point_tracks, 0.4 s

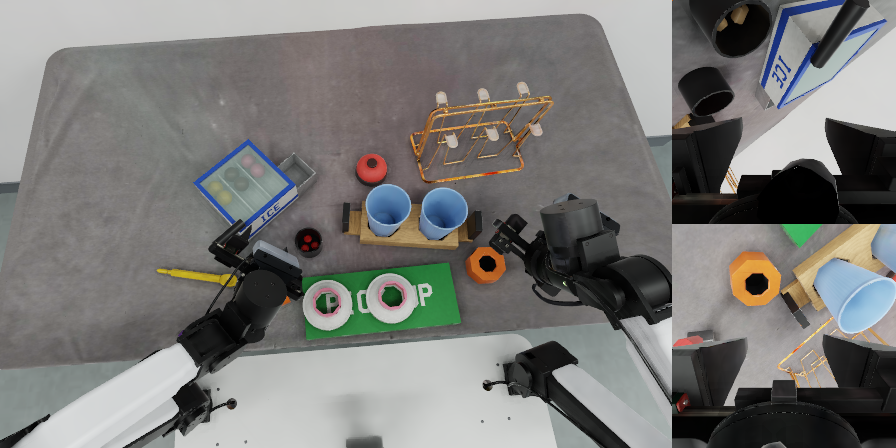R 293 41 664, -4 -12 99, -78 -61 -11, 68. L -123 32 715, 4 -64 76, -75 -53 -40, 73. Camera 796, -1 -35 -94
0: (556.3, 264.8, 0.545)
1: (533.3, 264.7, 0.669)
2: (493.9, 232.3, 0.659)
10: (253.2, 294.3, 0.623)
11: (244.6, 228.1, 0.696)
12: (287.7, 254.8, 0.734)

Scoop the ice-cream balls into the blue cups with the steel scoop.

0: (555.7, 304.3, 0.566)
1: (568.3, 291.5, 0.666)
2: (535.7, 265.1, 0.679)
10: (201.4, 308.6, 0.628)
11: (209.3, 244.2, 0.706)
12: (233.5, 268.3, 0.740)
